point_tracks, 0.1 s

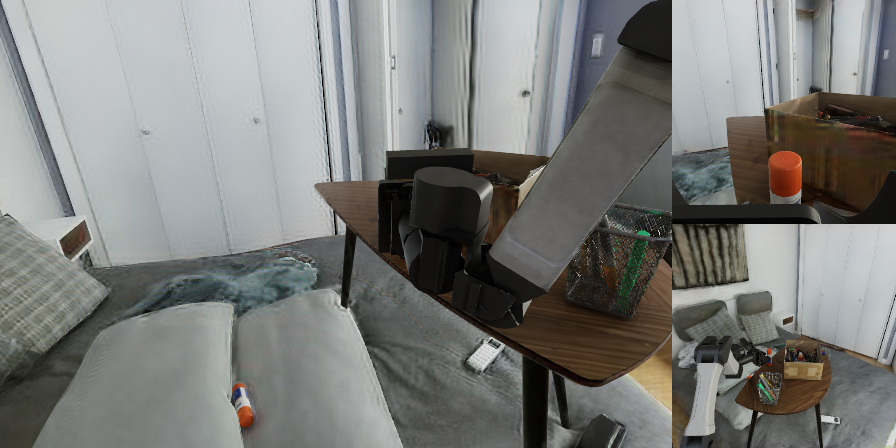R 111 3 602, 4 -44 90, 100 -3 -6, 53. Camera 304, -6 -92 -39
0: (424.3, 269.9, 0.495)
1: (386.5, 226.5, 0.604)
2: (436.9, 225.1, 0.600)

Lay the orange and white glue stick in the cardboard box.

0: (424.6, 268.0, 0.507)
1: (387.3, 227.3, 0.617)
2: (436.5, 225.3, 0.613)
